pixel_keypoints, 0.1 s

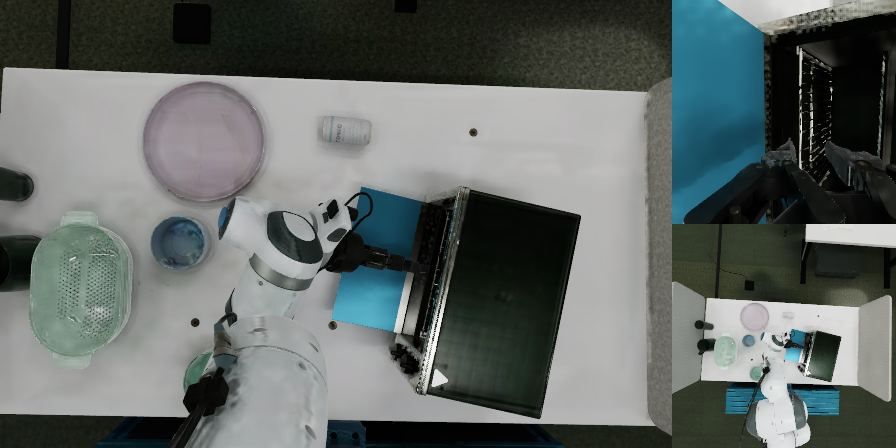R 157 84 827, 84 22 50, 50 8 -86, 36. Camera 935, 3 -4 -100

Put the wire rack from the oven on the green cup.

R542554519577566522599574518
